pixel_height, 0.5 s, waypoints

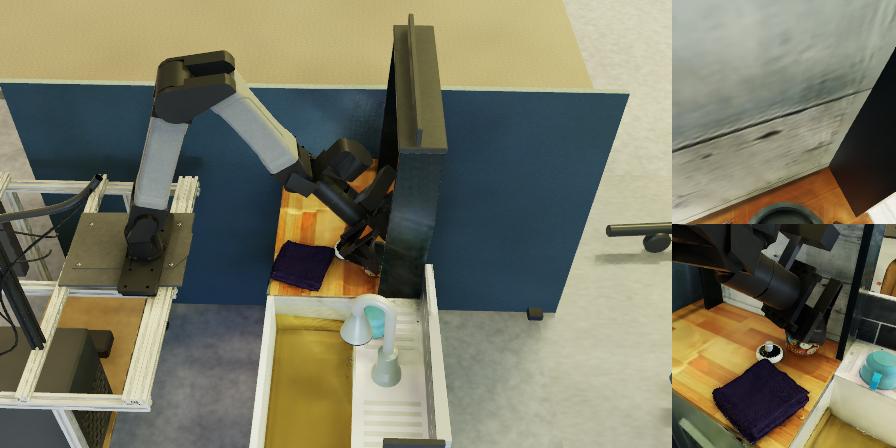R 89 1056 953, 74 58 -34, -41 -1 -91, 74. Camera 1184, 0 71 70, 100 0 0

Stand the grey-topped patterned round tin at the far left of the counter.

R379257124500500499478
